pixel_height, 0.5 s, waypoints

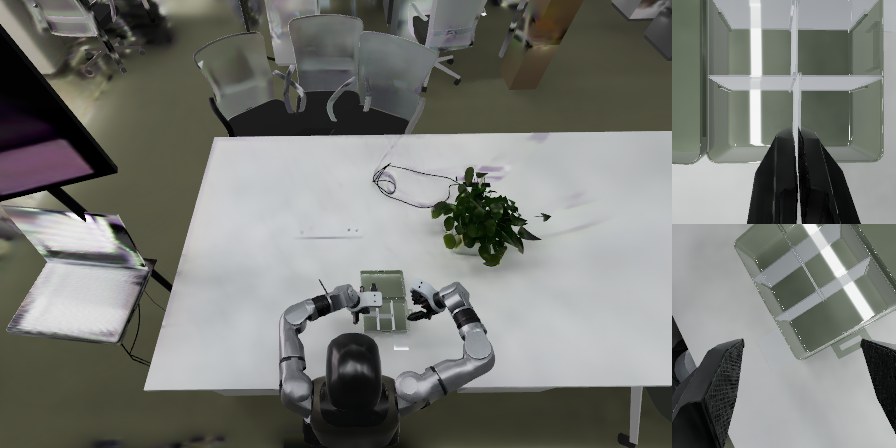R 229 1044 353, -57 82 1, 48 32 82, 64. L 95 1121 376, 48 88 -2, -2 -2 -100, 1. Camera 1192, -1 83 55, 100 2 0

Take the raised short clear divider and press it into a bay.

R413311148500500500501 L369313058502501501499
